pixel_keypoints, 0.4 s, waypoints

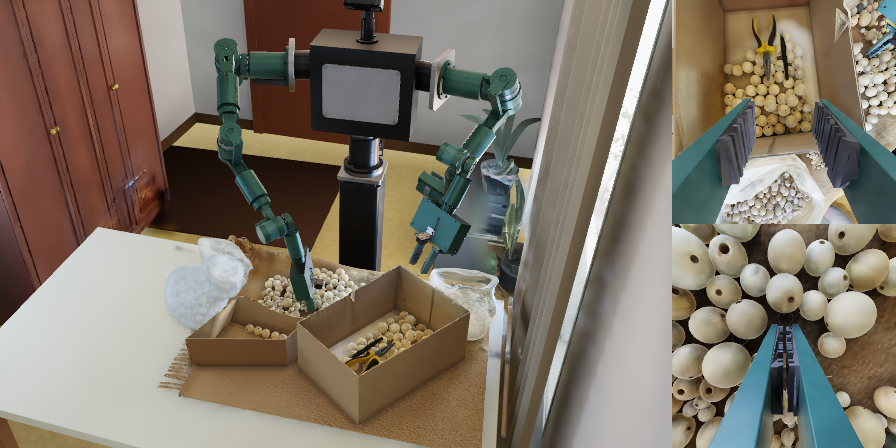R -74 246 1956, 20 85 49, -2 51 -86, 3. L 225 108 1740, -40 87 29, -55 -48 69, 40. Camera 1335, 0 -83 -56

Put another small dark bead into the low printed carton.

R470576497480621496479625500 L603503501575551503591571500
